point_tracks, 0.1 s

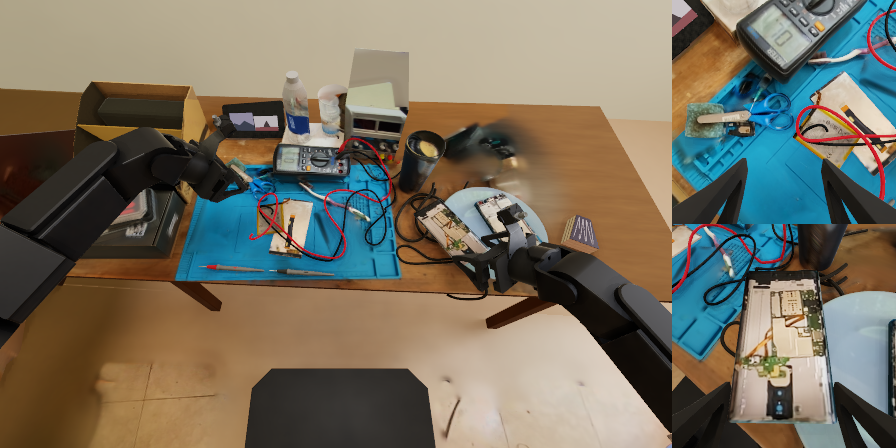R 263 51 574, -44 -16 88, 83 -43 34, 79. L -212 -90 611, 39 10 92, 69 63 -36, 57. Base. Camera 600, 1 -50 -87
0: (537.6, 268.7, 0.469)
1: (454.8, 262.7, 0.558)
2: (489.7, 239.0, 0.591)
10: (181.9, 163.2, 0.501)
11: (243.2, 191.1, 0.597)
12: (222.0, 169.6, 0.625)
base: (0.000, 0.000, 0.000)

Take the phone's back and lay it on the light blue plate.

0: (549.5, 268.3, 0.483)
1: (472.4, 254.4, 0.582)
2: (505.9, 240.6, 0.605)
10: (174.5, 164.8, 0.517)
11: (232.6, 189.1, 0.620)
12: (210.4, 171.0, 0.642)
